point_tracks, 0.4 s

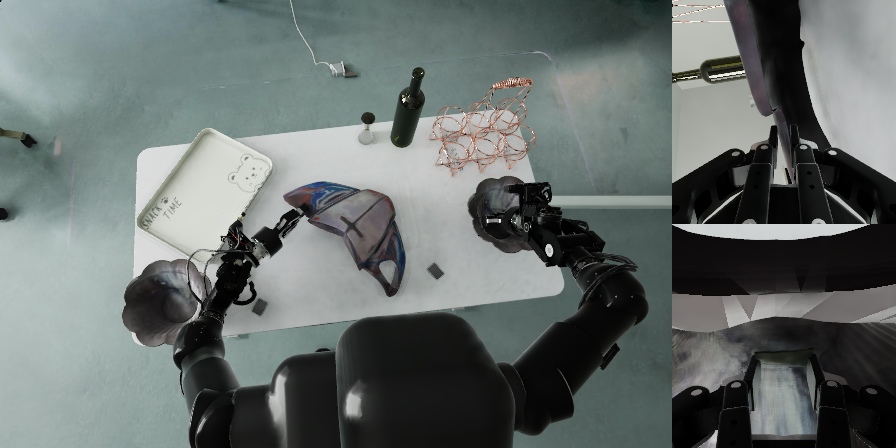R 463 -22 1193, -3 -11 99, -100 7 -2, 38. L -90 -39 1161, 66 -63 40, -21 35 91, 14. Camera 1166, -1 -31 -95
0: (517.5, 220.3, 1.074)
1: (508.4, 215.4, 1.194)
2: (488.1, 216.9, 1.193)
10: (272.3, 237.8, 1.113)
11: (302.7, 212.1, 1.176)
12: (304.5, 207.4, 1.145)

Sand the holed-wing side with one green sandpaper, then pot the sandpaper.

0: (517.4, 220.0, 1.074)
1: (510.6, 215.1, 1.194)
2: (485.9, 216.9, 1.193)
10: (272.6, 239.7, 1.119)
11: (303.3, 213.7, 1.178)
12: (304.5, 211.0, 1.160)
